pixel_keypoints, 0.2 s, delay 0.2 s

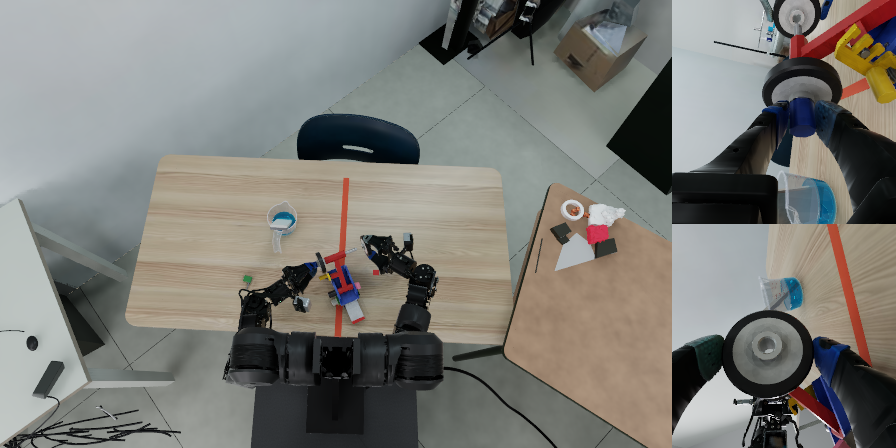R 95 63 1260, -77 -44 46, 14 59 79, 63. L -67 128 1236, 79 -54 28, 10 56 82, 17. Camera 1324, -1 -35 -94

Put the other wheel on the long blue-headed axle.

R562562502529527514530539488 L442603500477568494476563506
